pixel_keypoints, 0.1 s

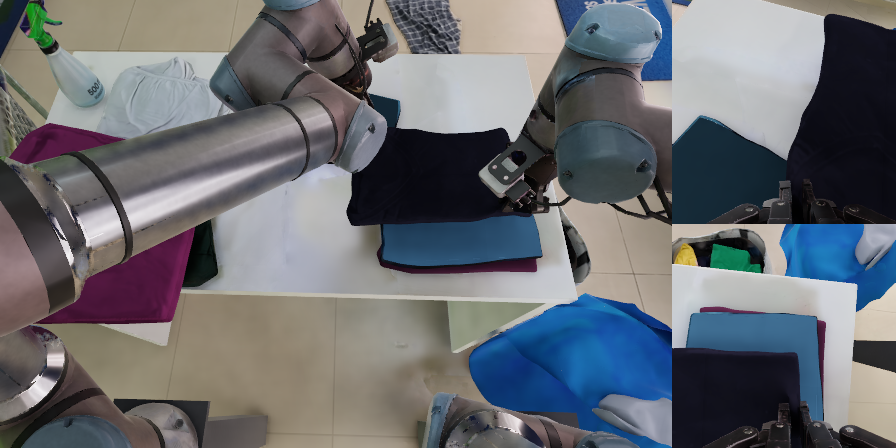R 284 -34 665, 2 50 87, 5 87 -50, 10. L 65 -184 735, 38 32 87, 27 86 -43, 11. Camera 749, -2 -41 -91

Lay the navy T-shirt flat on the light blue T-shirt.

R711419509677478504681493511 L523305514546370515543357508
